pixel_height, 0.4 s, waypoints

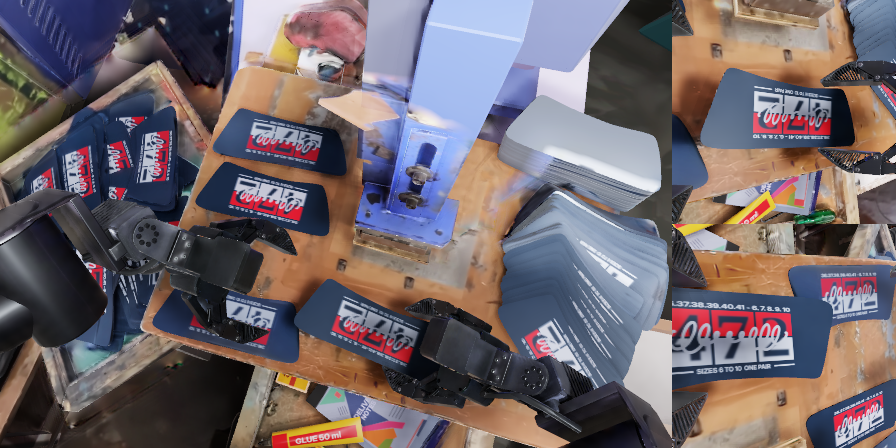R 89 784 92, -56 77 30, 40 -7 91, 80. L -71 738 148, 59 80 -11, -33 11 -94, 103. Camera 841, 0 95 32, 100 0 0

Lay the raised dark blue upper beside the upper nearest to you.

R365323057498491500497 L284294104500500500501
